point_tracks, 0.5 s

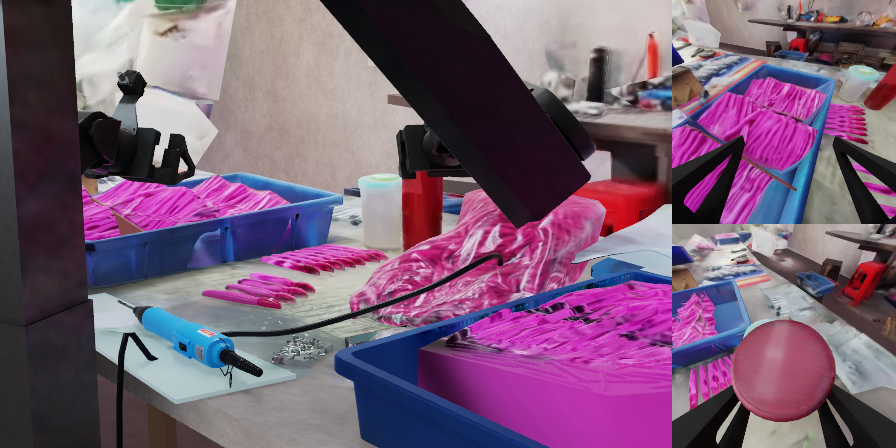R 125 -79 1365, -21 29 93, 97 -4 24, 60. L -245 -78 1307, 40 18 90, 91 9 -41, 99. Camera 342, 0 -98 -21
0: (450.4, 138.1, 1.253)
1: (396.7, 170.0, 1.356)
2: (449.3, 168.5, 1.374)
10: (104.5, 144.6, 1.198)
11: (194.6, 169.7, 1.282)
12: (123.0, 164.4, 1.331)

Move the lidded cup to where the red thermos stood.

0: (451.1, 93.4, 1.241)
1: (410.3, 128.3, 1.349)
2: (436.3, 127.9, 1.358)
10: (148.3, 129.2, 1.224)
11: (237.1, 161.3, 1.296)
12: (170.4, 154.5, 1.356)
